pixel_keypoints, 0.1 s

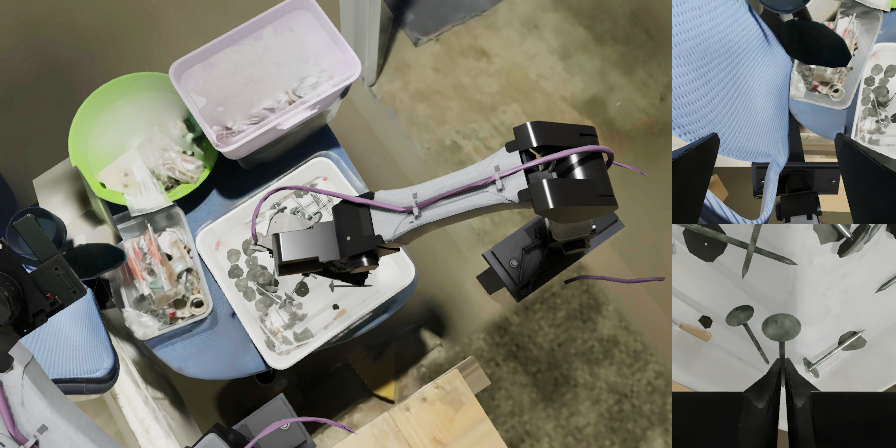R 24 69 985, -16 19 97, 24 -95 22, 3. L -343 87 706, -25 -16 96, 83 -55 13, 87. Camera 1022, 0 -24 -97

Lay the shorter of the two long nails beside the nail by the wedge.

R535553520521578518523562517 L175665500
